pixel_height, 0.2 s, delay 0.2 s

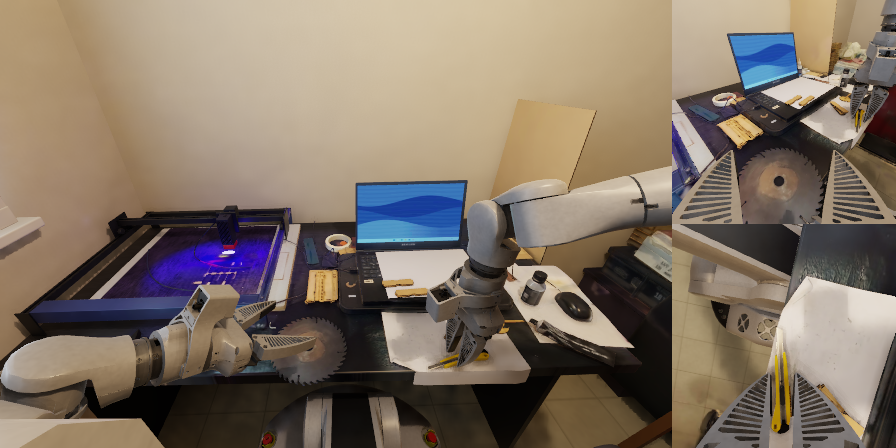R 255 544 375, 0 100 0, -24 0 97, 28. L -100 440 376, 62 47 63, 71 0 -70, 119. Base. Camera 571, -1 49 87, 100 2 0

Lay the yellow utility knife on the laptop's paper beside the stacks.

R457357018500500500499 L290323131500500500499
